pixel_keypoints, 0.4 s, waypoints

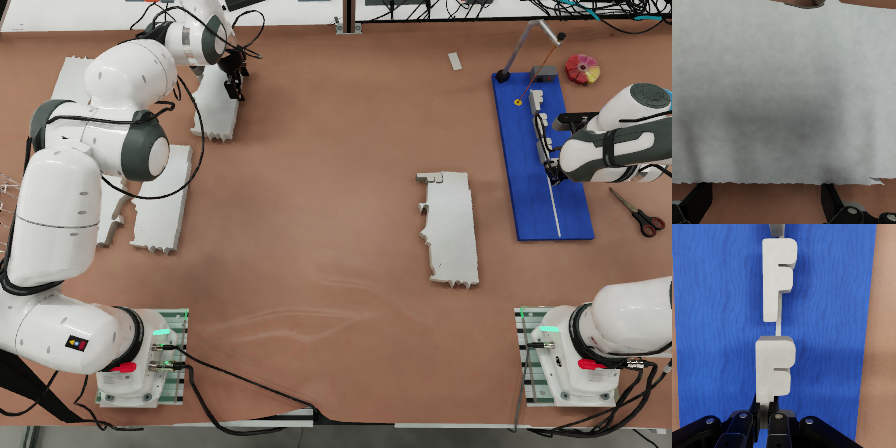R 581 -117 1065, 3 33 94, 100 -3 -2, 10. L -284 -420 1246, 11 33 94, 8 -94 32, 88. Camera 1047, -2 -33 -94

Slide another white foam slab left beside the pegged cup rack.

R743401500715434500722434500 L352258502369277503365321502
